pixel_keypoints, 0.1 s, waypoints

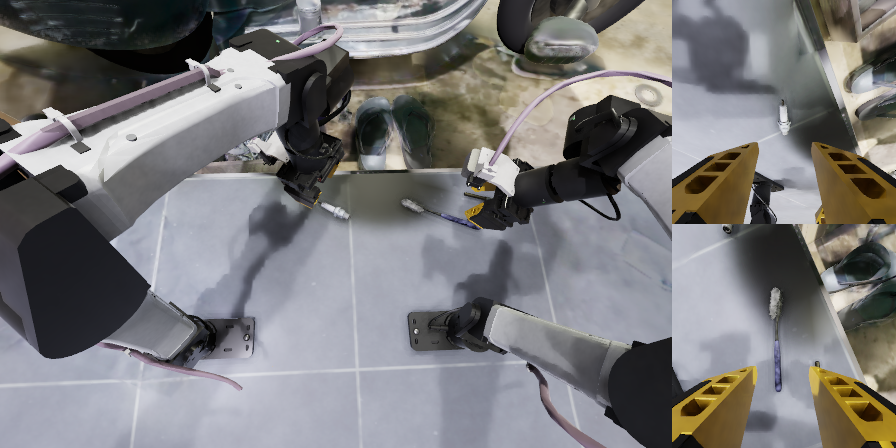R 262 -44 502, -41 10 91, 37 -89 27, 50. L -31 -73 498, 13 36 92, 49 -83 25, 50. Camera 734, 2 -28 -96

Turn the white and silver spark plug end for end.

R708451522633493513639449511 L473392540496431528480471528
